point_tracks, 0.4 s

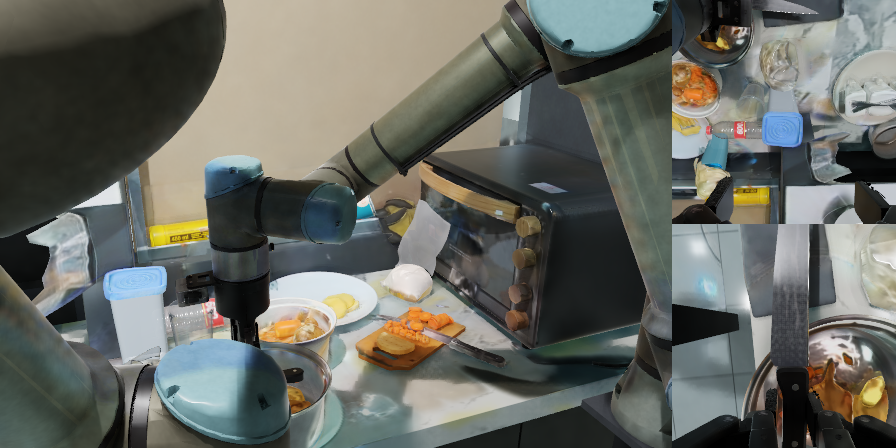R -129 223 870, 0 94 35, -28 -34 90, 24. L -293 -156 780, -17 68 71, -94 11 -33, 87. Camera 645, 0 -94 -34
0: (243.1, 304.0, 0.827)
1: (249.5, 385.9, 0.850)
2: (245.2, 368.7, 0.889)
10: (102.1, 19.8, 0.695)
11: (67.5, 106.4, 0.762)
12: (154.4, 102.9, 0.798)

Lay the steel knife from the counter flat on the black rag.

0: (145.7, 319.1, 0.790)
1: (156.0, 399.6, 0.822)
2: (154.5, 391.2, 0.840)
